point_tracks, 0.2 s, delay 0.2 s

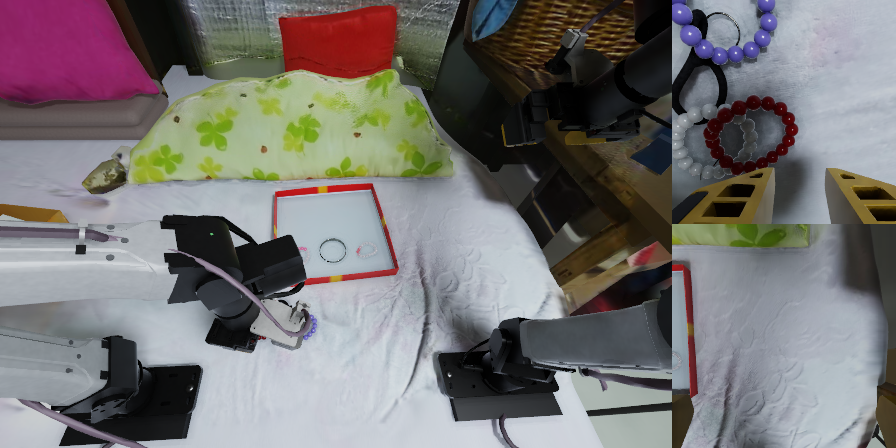R 325 -135 431, -5 17 98, 100 -4 6, 94. L -147 185 478, -5 62 78, -18 77 -62, 24. Camera 556, 3 -61 -79
0: (626.9, 87.8, 0.312)
1: (508.2, 138.5, 0.427)
2: (577.2, 137.3, 0.434)
10: (235.3, 302.5, 0.385)
11: (247.0, 342.9, 0.465)
12: (256.4, 317.3, 0.492)

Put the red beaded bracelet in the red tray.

0: (627.0, 87.6, 0.312)
1: (508.2, 138.3, 0.427)
2: (577.2, 137.1, 0.434)
10: (243.4, 312.6, 0.421)
11: (252.0, 349.0, 0.500)
12: (260.6, 324.8, 0.528)
